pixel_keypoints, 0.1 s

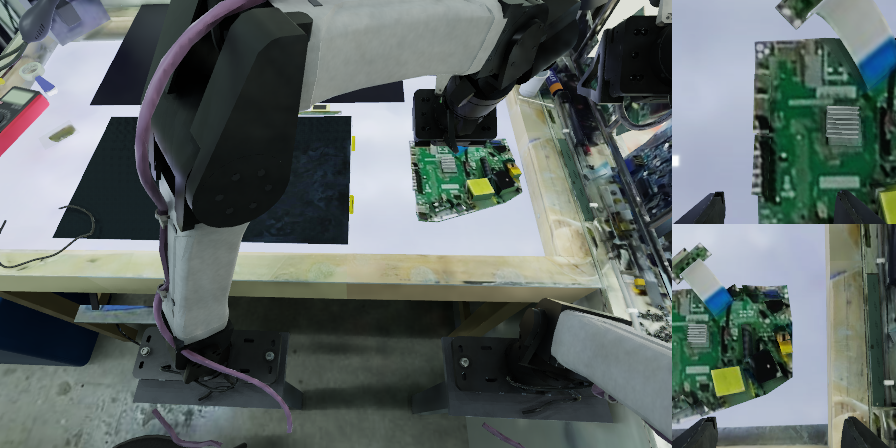R 302 -153 394, 5 -9 99, 100 2 -5, 45. L 153 -131 539, 3 8 100, 100 1 -3, 40. Camera 549, -4 -49 -87

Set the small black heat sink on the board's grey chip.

R872225500742293500803294500 L627316493624366494580367495
